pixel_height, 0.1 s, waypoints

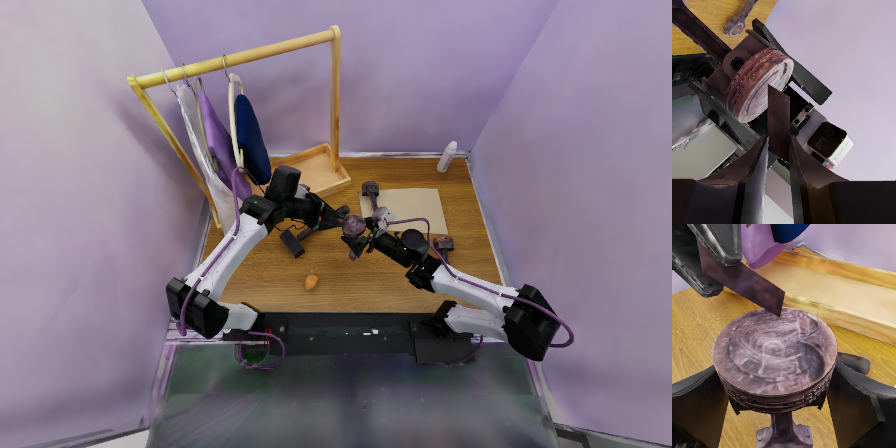R 48 739 395, -81 0 58, 58 1 81, 70. L 13 669 386, 82 54 19, 35 -74 58, 16. Camera 976, 0 87 49, 100 0 0

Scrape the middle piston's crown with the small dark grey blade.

R351228249504498504460 L344214313499499501484
